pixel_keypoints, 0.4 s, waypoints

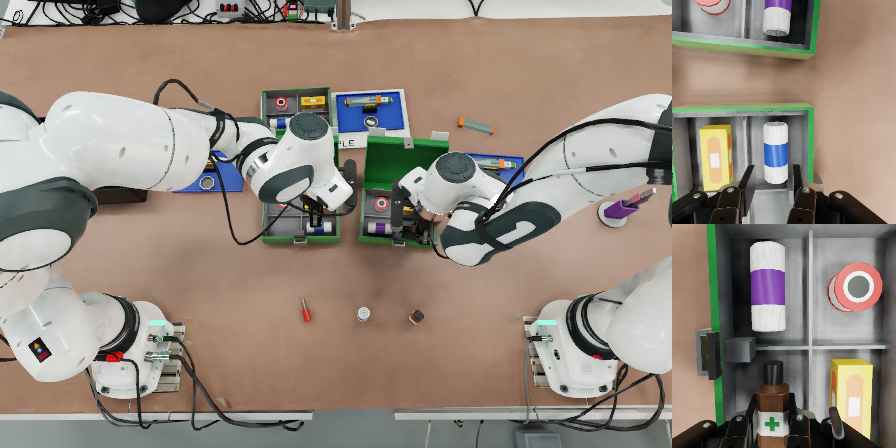R 218 14 1064, -2 34 94, 8 -94 34, 27. L -47 -18 1017, 1 44 90, 0 90 -44, 35. Camera 1034, -1 -35 -94

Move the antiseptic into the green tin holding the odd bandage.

R592484500581524498581492503 L479453500482502502482477498
